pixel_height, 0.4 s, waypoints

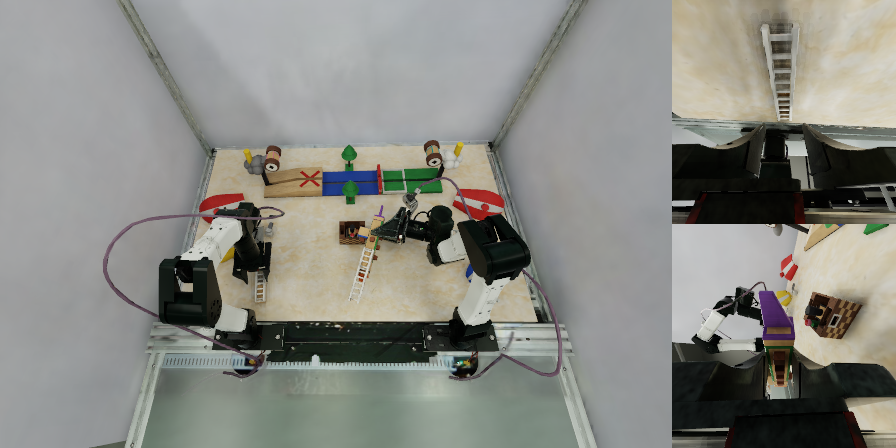R 92 850 448, -94 8 33, 16 97 20, 31. L -278 906 322, 1 99 -13, 100 0 9, 58. Camera 972, -3 87 49, 100 4 0

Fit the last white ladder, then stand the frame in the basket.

R376232122500500500469 L257281061495499499499
